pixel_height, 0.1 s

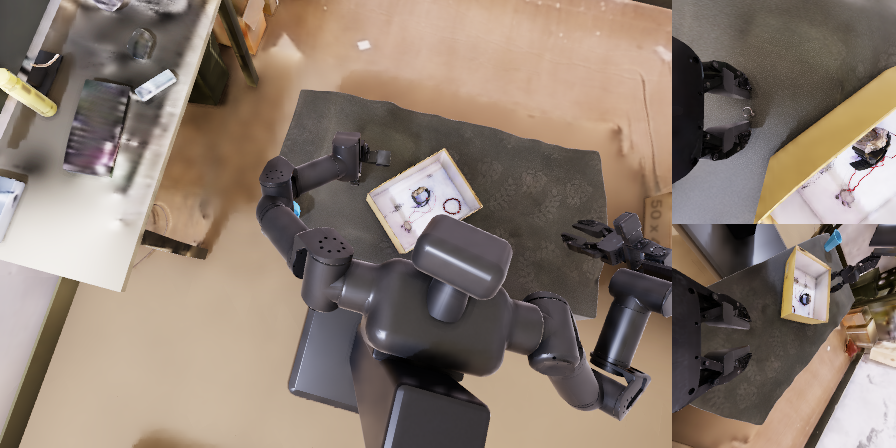R 701 1142 162, -33 83 45, 81 0 59, 34. L 80 1392 417, 15 99 -1, -13 1 -99, 43. Camera 1403, 0 99 16, 100 0 0

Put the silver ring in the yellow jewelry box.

R571231261500500500501 L357173008500500500499
